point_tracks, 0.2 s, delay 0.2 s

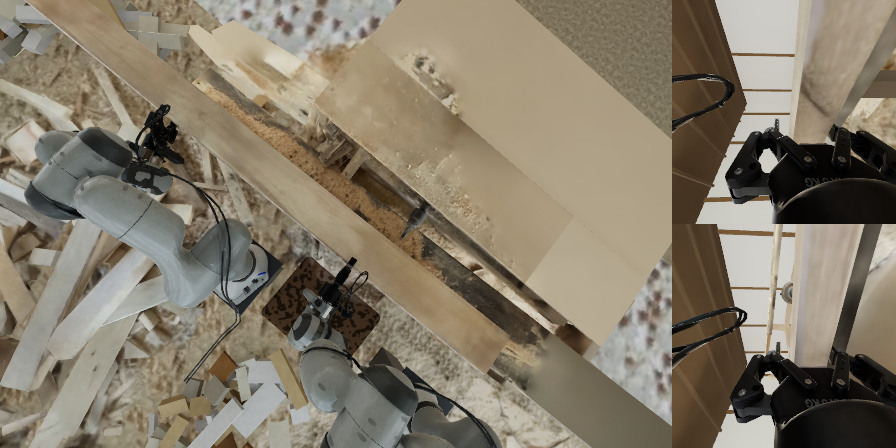R 62 127 1038, 58 -80 15, -1 18 98, 76. L -630 -426 1119, 33 -93 15, 1 16 99, 76. Camera 1094, 0 -14 -99
0: (333.8, 288.4, 1.020)
1: (354.5, 259.2, 0.991)
2: (352.6, 260.7, 1.086)
10: (156.9, 140.0, 1.100)
11: (177.0, 118.5, 1.166)
12: (162.7, 104.8, 1.071)

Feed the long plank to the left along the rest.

0: (330.7, 285.7, 1.011)
1: (351.3, 256.5, 0.978)
2: (350.0, 257.5, 1.072)
10: (152.4, 136.6, 1.092)
11: (172.5, 114.4, 1.155)
12: (157.6, 100.9, 1.061)
